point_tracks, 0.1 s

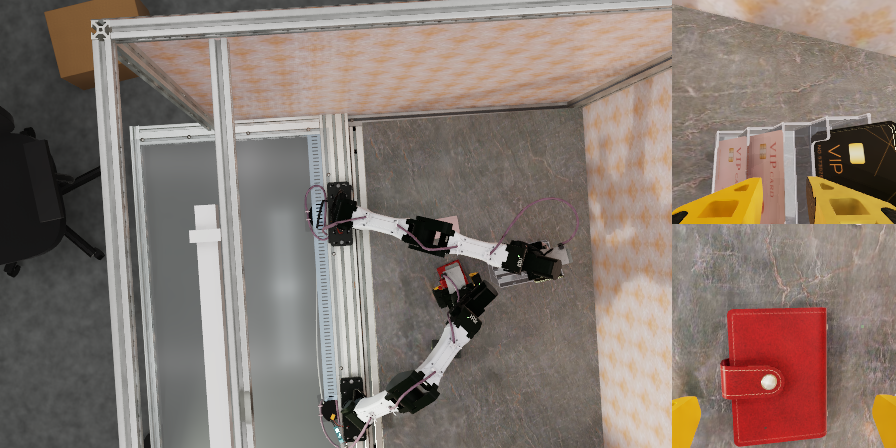R 368 181 1941, 1 -39 92, 91 -37 -17, 92. L 630 108 1906, 64 2 77, 20 96 -20, 23. Camera 2000, 2 0 -100
0: (463.1, 302.9, 1.831)
1: (439.2, 289.7, 1.951)
2: (473.8, 276.6, 1.932)
10: (529.9, 261.0, 1.814)
11: (548.2, 267.1, 1.902)
12: (544.4, 253.3, 1.910)

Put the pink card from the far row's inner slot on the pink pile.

0: (468.2, 296.1, 1.826)
1: (440.2, 288.3, 1.943)
2: (474.5, 274.0, 1.940)
10: (529.5, 259.9, 1.828)
11: (547.7, 266.4, 1.916)
12: (543.9, 252.6, 1.924)
